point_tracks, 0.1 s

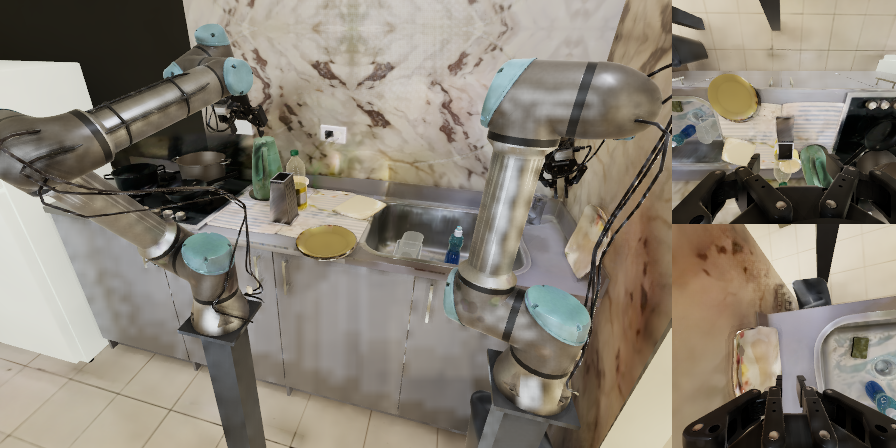R 685 -92 1102, 28 88 39, -89 8 45, 22. L -273 -280 1130, 10 58 81, -96 -15 23, 87. Camera 705, 0 -88 -48
0: (559.5, 156.4, 1.055)
1: (569.1, 193.0, 1.093)
2: (552.9, 194.6, 1.112)
10: (236.1, 101.4, 1.033)
11: (233.3, 132.7, 1.143)
12: (264.4, 135.8, 1.118)

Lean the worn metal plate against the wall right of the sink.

0: (530.7, 154.7, 1.045)
1: (531.1, 193.8, 1.094)
2: (514.1, 190.9, 1.118)
